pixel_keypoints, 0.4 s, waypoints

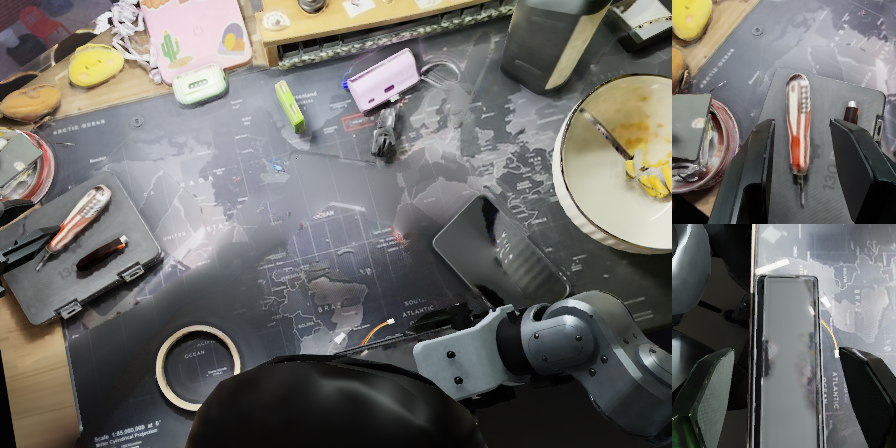R 83 132 618, -62 30 72, -25 -95 18, 57. L -292 -3 641, 49 -39 78, 73 67 -13, 31. Camera 727, 0 -19 -98

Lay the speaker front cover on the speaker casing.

R695675481600775481576645484 L111577500223523500185467501
